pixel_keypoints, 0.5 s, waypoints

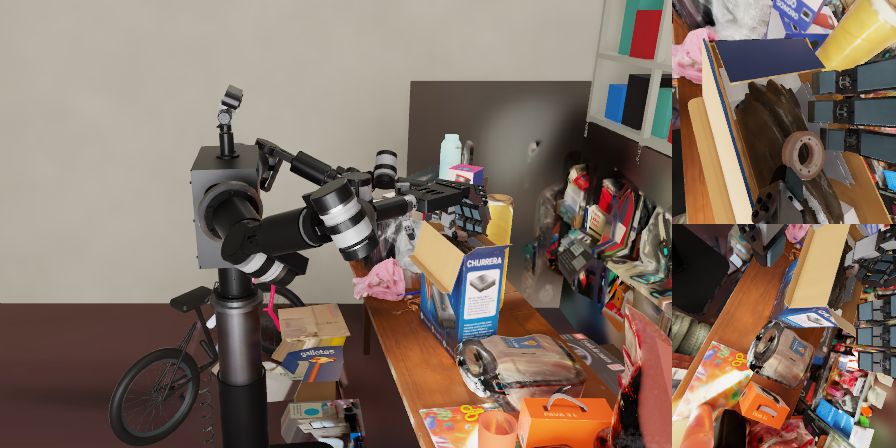R 252 23 1558, 2 91 42, -100 -1 7, 114, tips -112 -40 144, -161 -173 131, -136 -196 131, -109 -214 123. L 391 34 1846, -14 86 49, 79 -20 58, 36, tips -108 64 132, -111 115 128, -78 124 130, -57 144 123. Base. Camera 1027, 0 -94 -34

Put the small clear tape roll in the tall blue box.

R597451500621515500570513500t500500500i500500500m501501500r500500500 L634469501629516500619521503t500500500i500501500m500499500r500500500 B500500500
